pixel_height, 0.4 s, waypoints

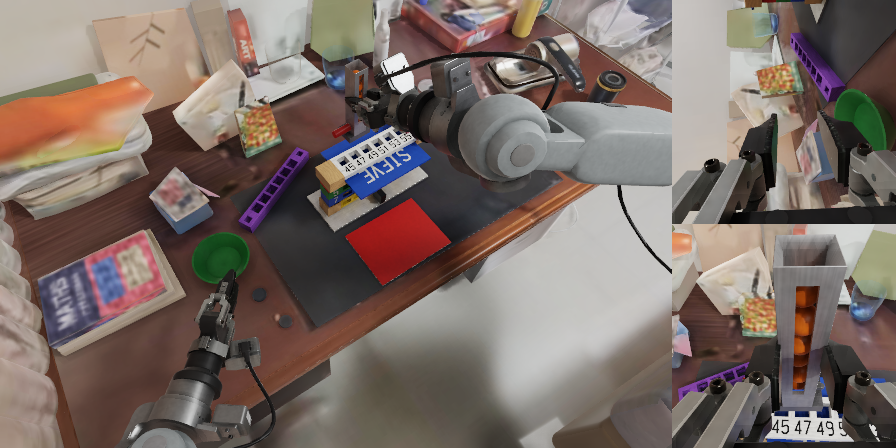R 28 508 551, -51 48 71, 81 0 58, 26. L -180 670 294, 9 26 96, -2 97 -26, 28. Camera 814, -1 86 52, 100 1 0

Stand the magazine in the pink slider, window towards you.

R400070310501501501474 L232281144500500500501
